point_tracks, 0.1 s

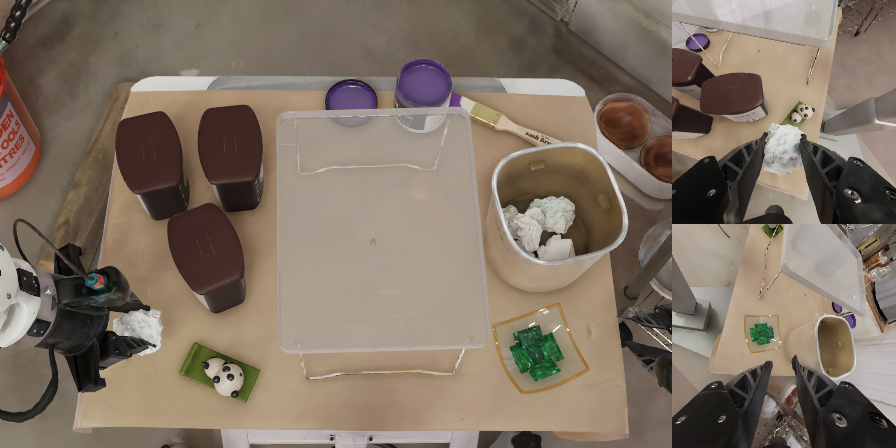R 305 112 923, -42 -7 91, -11 -99 -12, 23. L -211 113 947, 46 23 86, 26 89 -38, 38. Camera 1054, 0 -39 -92
0: (725.4, 355.2, 0.814)
1: (632.3, 352.3, 0.925)
2: (629.5, 311.9, 0.920)
10: (54.7, 314.0, 0.844)
11: (142.2, 356.6, 0.935)
12: (132.5, 305.3, 0.958)

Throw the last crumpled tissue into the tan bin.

0: (728.7, 359.2, 0.817)
1: (635.0, 355.6, 0.928)
2: (630.5, 317.1, 0.922)
10: (50.6, 306.9, 0.825)
11: (140.7, 344.8, 0.918)
12: (132.8, 303.0, 0.936)
